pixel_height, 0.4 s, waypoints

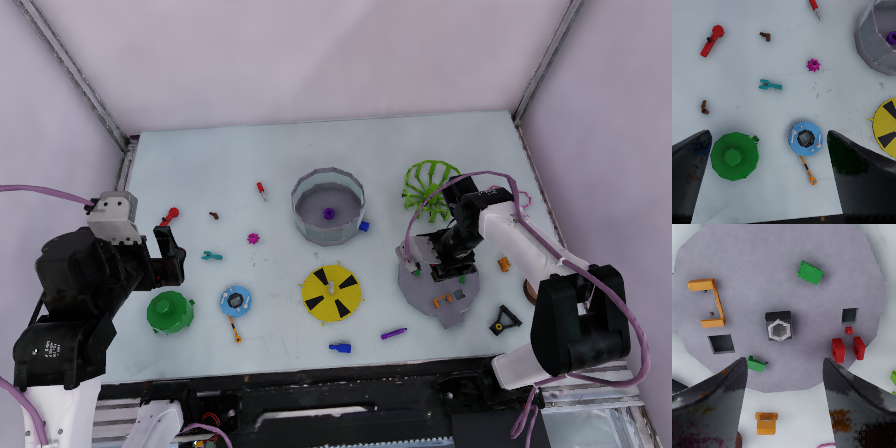R 229 841 371, -28 96 -5, -32 -5 95, 52. L -317 624 300, 0 51 86, 100 0 0, 84. Camera 923, -1 87 49, 100 1 0

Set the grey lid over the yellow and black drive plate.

R445265078496491496499 L154252299500500500500
